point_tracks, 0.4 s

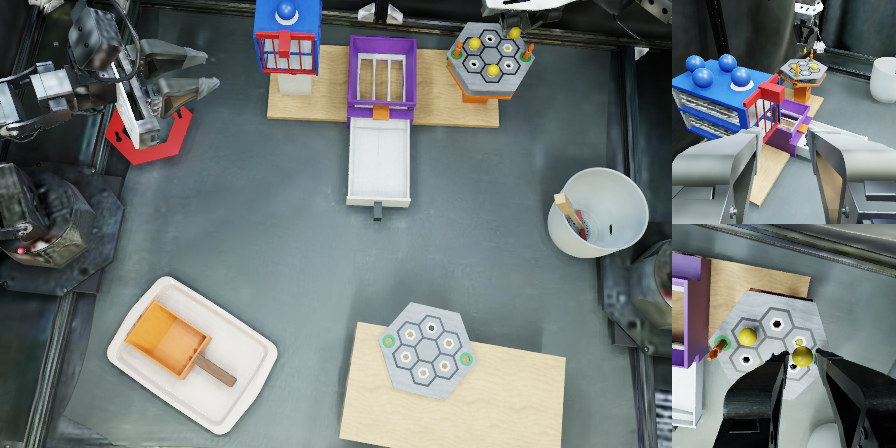R 261 -283 874, -4 12 99, 99 -16 6, 17. L -160 -186 731, 87 -30 39, 42 87 -26, 29. Camera 916, 1 -30 -96
0: (548.6, -14.7, 0.755)
1: (504.0, 29.8, 0.873)
2: (528.8, 26.2, 0.875)
10: (102.6, 91.6, 0.684)
11: (211.4, 86.8, 0.724)
12: (196.6, 53.9, 0.738)

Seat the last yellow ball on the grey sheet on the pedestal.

0: (543.9, -7.9, 0.771)
1: (502.3, 34.9, 0.889)
2: (522.6, 31.8, 0.891)
10: (102.5, 91.4, 0.684)
11: (211.4, 86.7, 0.724)
12: (196.5, 53.6, 0.737)
